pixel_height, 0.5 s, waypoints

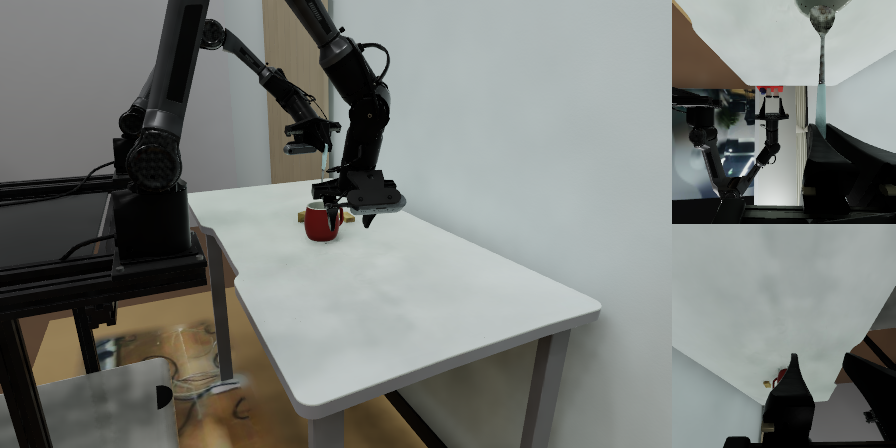R 24 242 732, -11 93 35, -96 -1 -27, 59. L -26 149 1021, 42 47 -78, 88 -1 47, 11. Camera 389, 0 32 95, 100 0 0

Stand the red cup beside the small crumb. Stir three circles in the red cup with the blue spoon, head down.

R350222147500500500499 L319155229532536495494
